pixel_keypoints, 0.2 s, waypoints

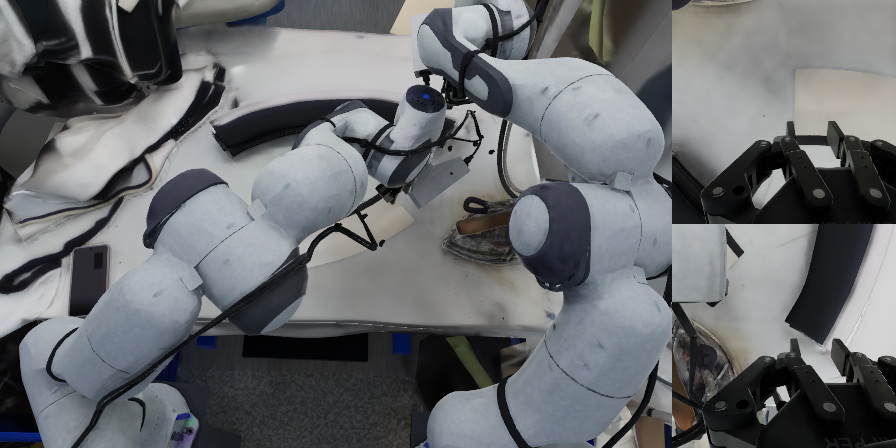R 238 -272 1116, -2 42 91, 1 -91 42, 37. L 142 -68 1187, -2 42 91, -78 56 -27, 38. Camera 1112, 2 -42 -91

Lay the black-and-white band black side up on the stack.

R624252500611329499609293501 L553412479535464480558443481
